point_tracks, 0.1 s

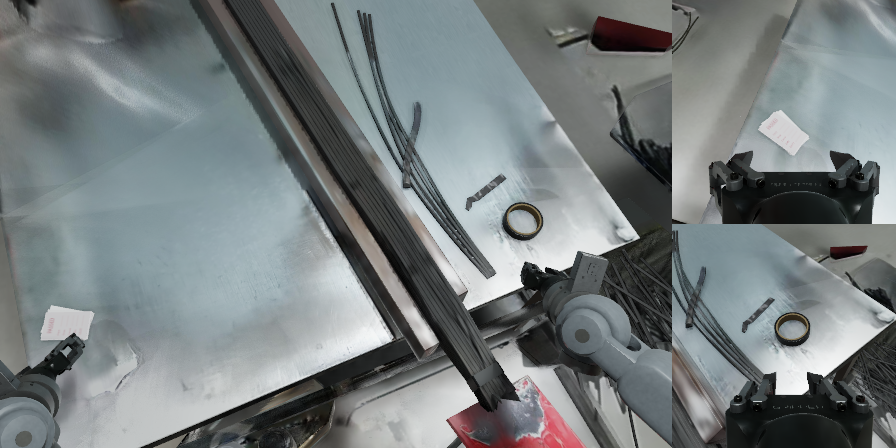R 372 79 1109, 8 -22 97, 97 26 -2, 37. L -497 222 1045, -28 -18 94, 79 -60 13, 92. Camera 1197, 0 -43 -90
0: (554.6, 287.8, 0.992)
1: (521.7, 262.8, 1.110)
2: (551.5, 270.7, 1.109)
10: (39.0, 379.7, 0.932)
11: (78.6, 331.0, 1.052)
12: (24.1, 370.7, 1.038)

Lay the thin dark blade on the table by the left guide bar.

0: (547.7, 280.8, 1.004)
1: (517.2, 257.6, 1.122)
2: (546.4, 266.3, 1.120)
10: (42.8, 374.3, 0.940)
11: (78.7, 326.9, 1.061)
12: (26.8, 369.2, 1.045)
